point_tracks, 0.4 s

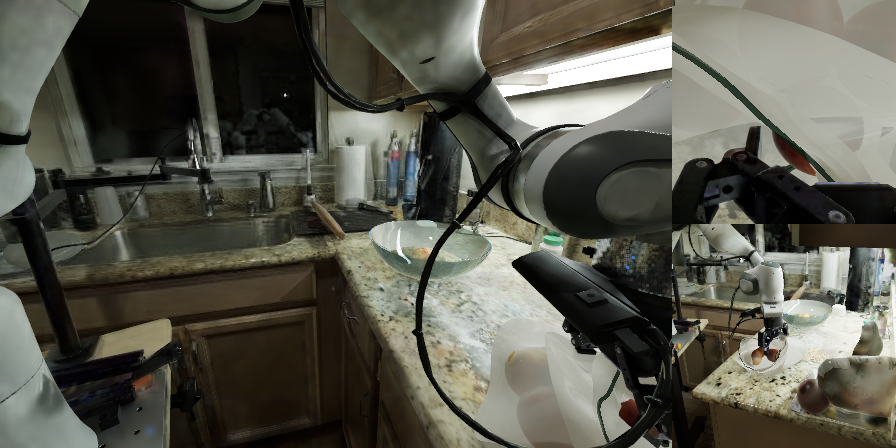R 323 215 322, 5 95 30, 14 -30 94, 88. Camera 350, -1 -95 -31
0: (635.1, 318.8, 0.286)
1: (650.2, 454.4, 0.271)
2: (575.5, 367.8, 0.373)

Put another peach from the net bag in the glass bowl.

0: (636.1, 337.1, 0.291)
1: (638.6, 458.4, 0.287)
2: (579.2, 386.1, 0.370)
